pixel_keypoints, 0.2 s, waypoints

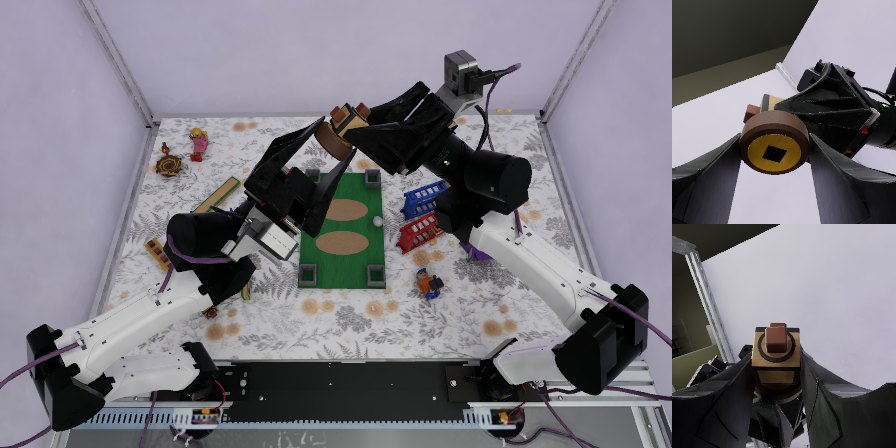R 22 -119 519, -75 -35 -56, -24 -65 72, 31. L -5 -98 525, 68 -51 -53, 72 62 32, 51. Camera 944, -1 -51 -86

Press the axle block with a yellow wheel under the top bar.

R582418500522359523517348478 L436459500505393488487366513
